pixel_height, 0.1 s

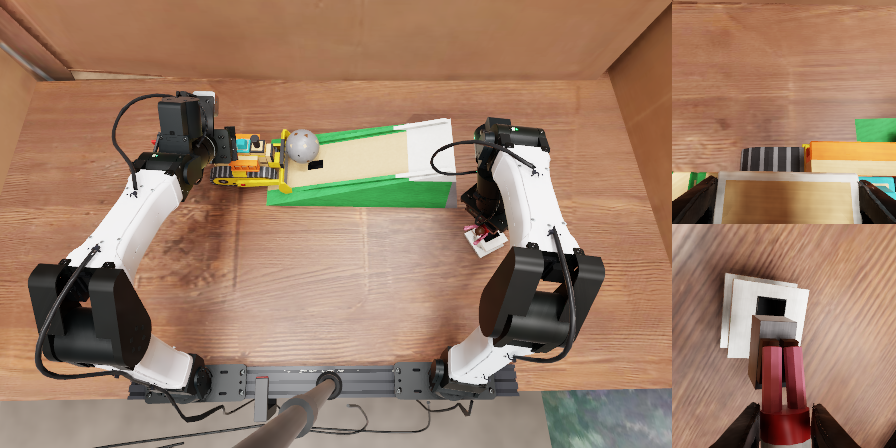R 312 725 247, 29 94 -19, 54 -33 -77, 22. L -254 694 435, 1 71 70, 100 0 -2, 63. Camera 850, 0 95 33, 100 0 0

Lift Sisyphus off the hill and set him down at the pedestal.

R492228113498503496478 L216137156500500500459
